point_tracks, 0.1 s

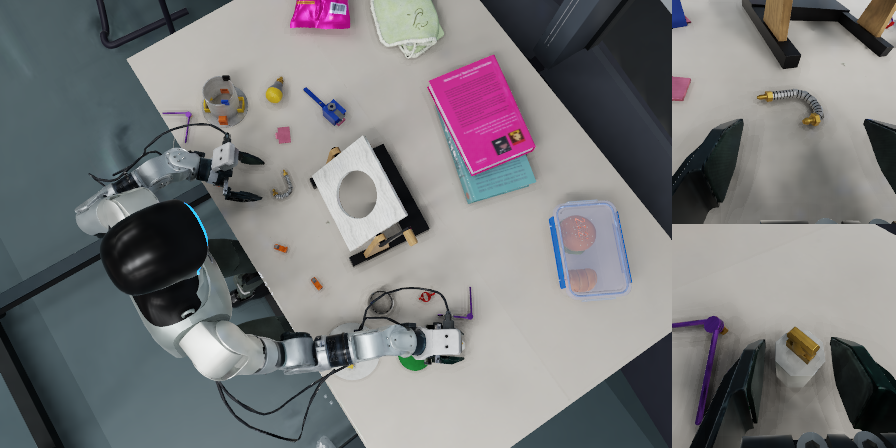R 256 252 1179, 87 16 47, -4 97 -24, 42. L -170 -96 1250, 92 16 34, 0 90 -43, 83. Camera 1229, 0 -24 -97
0: (412.9, 342.4, 1.122)
1: (459.4, 330.5, 1.187)
2: (459.7, 361.1, 1.172)
10: (203.3, 169.3, 1.208)
11: (257.0, 200.8, 1.227)
12: (259.6, 159.9, 1.272)

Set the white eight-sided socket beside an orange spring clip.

0: (412.9, 342.4, 1.122)
1: (459.4, 330.6, 1.186)
2: (459.7, 361.0, 1.172)
